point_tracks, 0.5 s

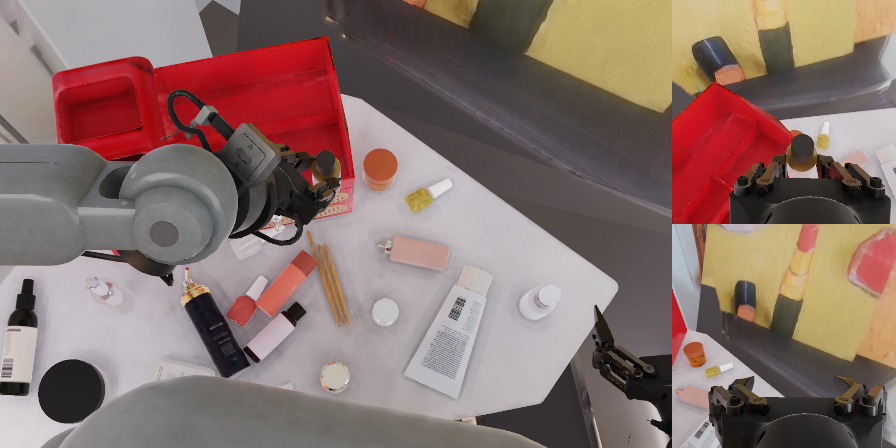R 333 92 873, -6 -65 76, 100 -8 0, 89. L -11 -59 894, 42 -19 89, 71 68 -19, 33. Camera 1107, 0 -26 -97
0: (678.6, 394.6, 0.782)
1: (587.5, 310.8, 0.873)
2: (685.7, 302.4, 0.873)
10: (274.4, 187.6, 0.787)
11: (342.5, 187.8, 0.889)
12: (309.7, 156.8, 0.899)

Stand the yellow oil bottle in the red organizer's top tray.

10: (255.8, 127.0, 0.789)
11: (319.9, 127.3, 0.893)
12: (295.0, 106.0, 0.900)
